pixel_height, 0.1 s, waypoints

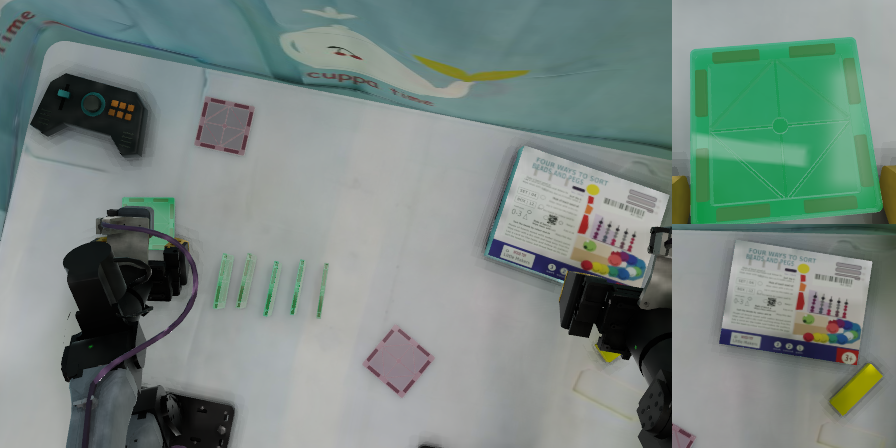R 309 784 -1, 9 89 46, 99 -2 -17, 93. L -261 1074 64, 3 79 62, 100 -1 -5, 74. Camera 1087, 1 100 9, 100 -1 0

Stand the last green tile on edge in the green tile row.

R632291303500500500500 L142243033502499501487
